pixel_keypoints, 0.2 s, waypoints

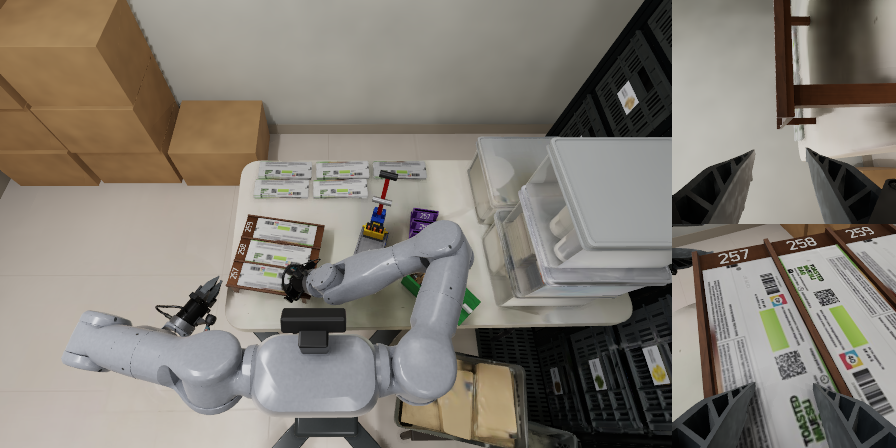R -158 176 1179, -60 5 80, 49 -77 41, 39. L -383 180 1186, 49 -75 45, -2 50 86, 36. Camera 1212, 1 -48 -88

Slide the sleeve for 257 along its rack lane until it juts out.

R464586500439597499451570502 L357631500384589503380577496
